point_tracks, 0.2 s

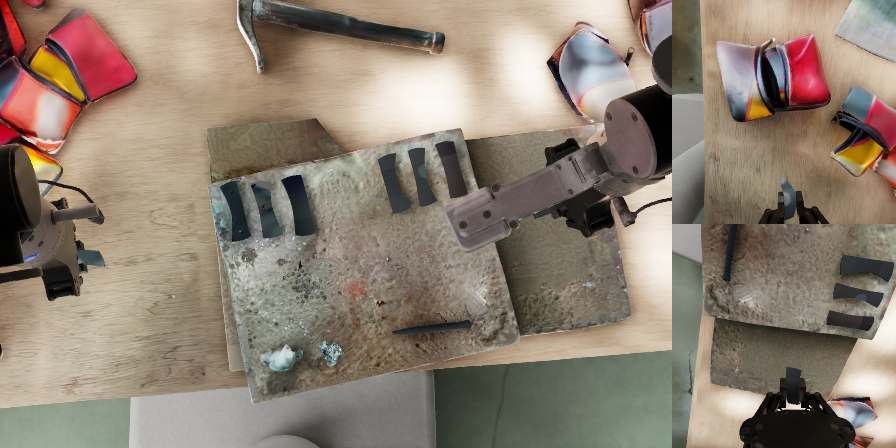R 217 -23 808, -6 19 98, -39 -91 15, 15. L -250 32 787, -6 19 98, -19 -97 17, 14. Camera 857, 6 -19 -98
0: (606.4, 169.1, 0.691)
1: (567.1, 216.4, 0.806)
2: (551.8, 184.0, 0.811)
10: (35.5, 235.8, 0.670)
11: (70.3, 240.3, 0.790)
12: (75.1, 275.6, 0.784)

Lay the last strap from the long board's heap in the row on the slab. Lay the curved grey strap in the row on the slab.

0: (593.0, 166.7, 0.689)
1: (555.0, 207.1, 0.805)
2: (543.7, 189.7, 0.808)
10: (35.1, 235.5, 0.669)
11: (70.1, 247.6, 0.788)
12: (74.7, 267.8, 0.784)
